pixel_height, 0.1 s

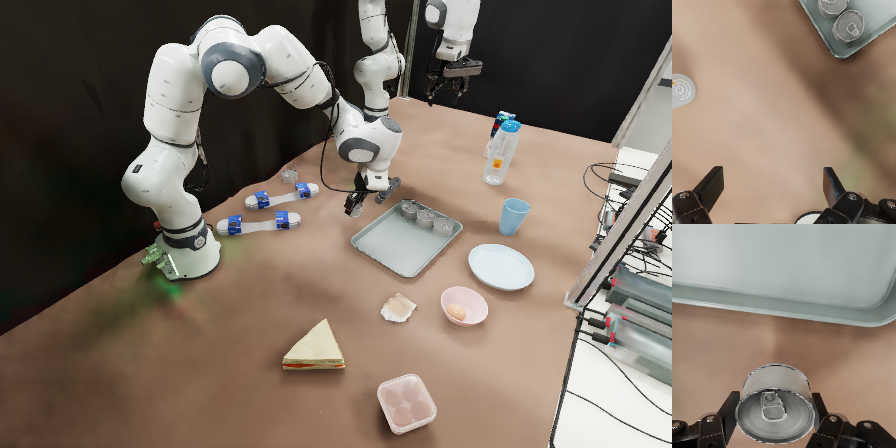R 62 733 982, -27 94 19, -58 0 -82, 64. L 378 473 1242, -1 100 8, -98 1 -21, 87. Camera 801, 0 64 77, 100 0 0

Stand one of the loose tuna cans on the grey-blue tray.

R358207079501500502460 L430109313496514500500
